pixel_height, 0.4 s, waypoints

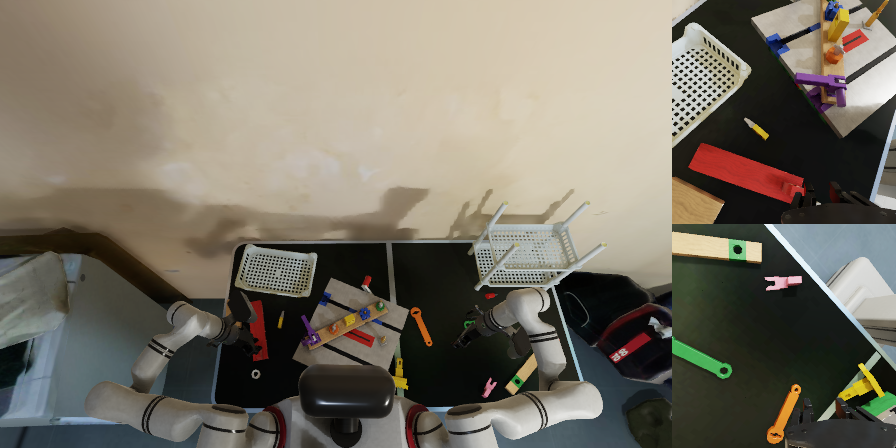R 370 1162 262, -24 97 -6, -69 -22 -69, 31. L -243 1177 254, 33 94 1, 51 -17 -85, 22. Camera 1329, 0 87 50, 100 0 0

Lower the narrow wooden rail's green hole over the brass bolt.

R493348148501550484507 L256345152500500500499
